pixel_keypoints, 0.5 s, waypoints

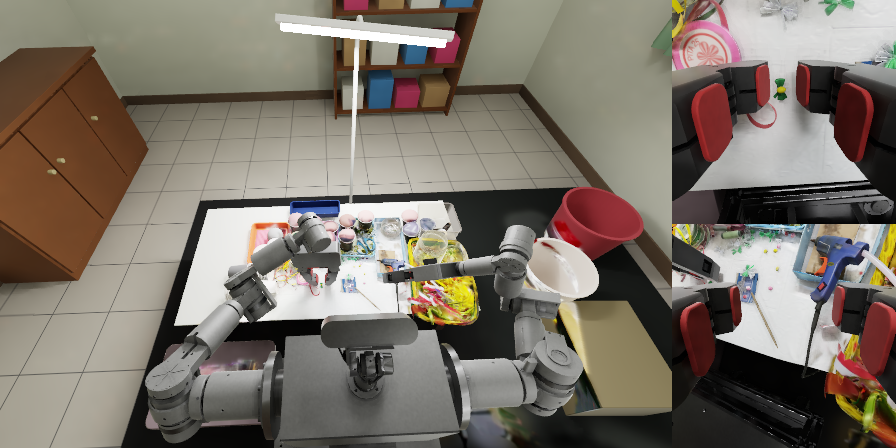R 238 197 1140, -43 23 87, 89 0 45, 106. L -59 240 1292, 6 55 83, 100 0 -8, 39. Camera 1184, -1 -62 -79

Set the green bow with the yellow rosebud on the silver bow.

R585574500551581503575577498 L483566501492584501481584501
